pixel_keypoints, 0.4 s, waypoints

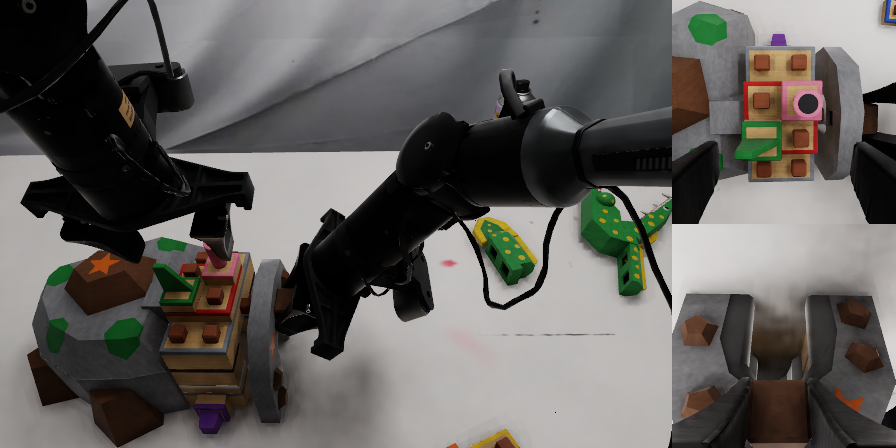R -46 89 461, -60 58 55, -3 68 -74, 30. L -136 16 383, 9 55 83, 100 -3 -9, 75. Camera 471, -5 -73 -68

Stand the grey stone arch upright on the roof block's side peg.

R525531504454603496450646519 L269385501396527501290532501
